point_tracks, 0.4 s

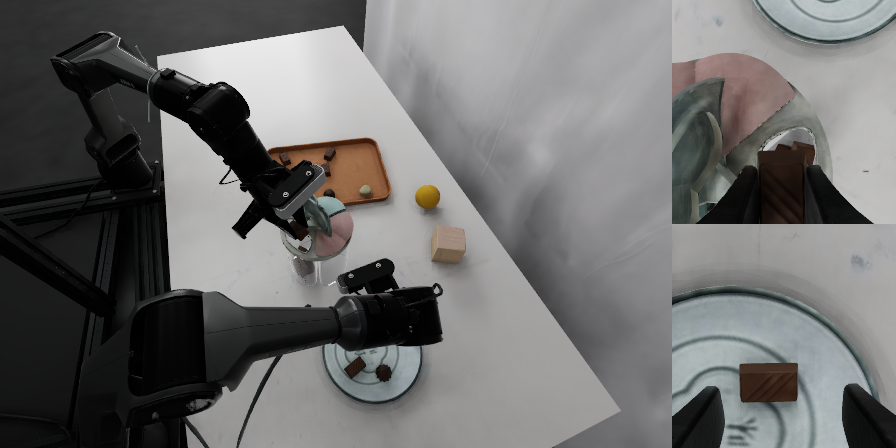R 80 168 625, -6 27 96, 92 -35 16, 53. L -69 5 598, 38 67 64, -64 69 -34, 19. Camera 681, 0 -57 -82
0: (395.3, 316.7, 0.510)
1: (362.0, 326.1, 0.619)
2: (398.8, 310.1, 0.630)
10: (259.3, 173.7, 0.522)
11: (288.1, 235.0, 0.592)
12: (303.6, 219.0, 0.605)

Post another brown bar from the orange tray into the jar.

0: (394.7, 322.6, 0.548)
1: (358.0, 332.6, 0.652)
2: (393.5, 318.9, 0.669)
10: (261.1, 182.2, 0.538)
11: (290.6, 238.7, 0.610)
12: (301.6, 227.8, 0.619)
